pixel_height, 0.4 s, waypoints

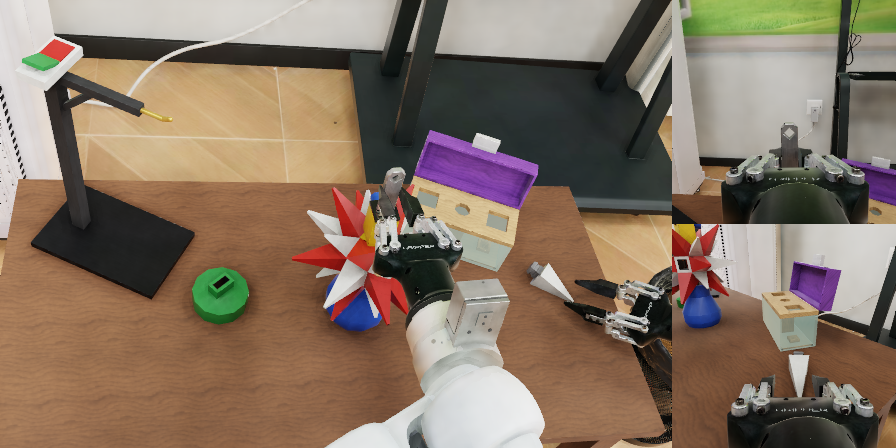R 492 829 553, -78 35 51, 54 0 84, 44. L 160 597 512, -18 17 97, 98 -1 18, 20. Camera 1130, 13 79 60, 99 -16 0

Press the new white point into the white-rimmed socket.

R573291299501502500501 L390195528499500501480
